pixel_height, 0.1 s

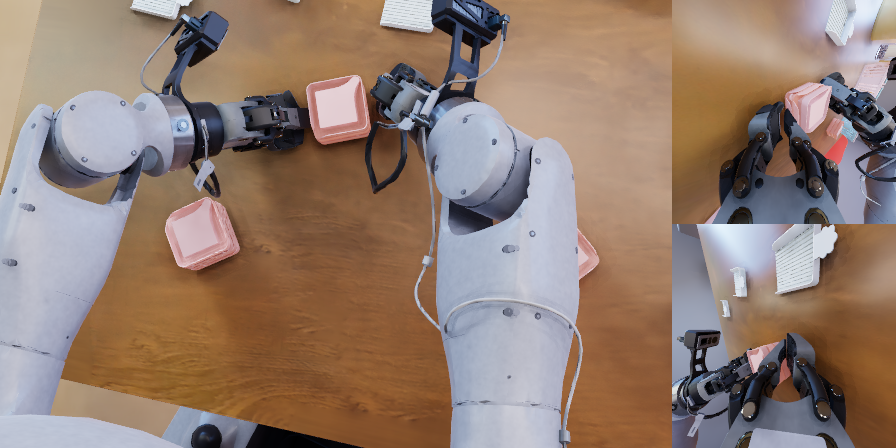R -105 854 267, -49 66 57, 69 70 -21, 0. L -201 856 233, 66 70 25, 72 -69 4, 0. Camera 867, -18 97 13, 98 18 0

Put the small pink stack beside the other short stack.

R380085013500499500500 L306118011500500500500
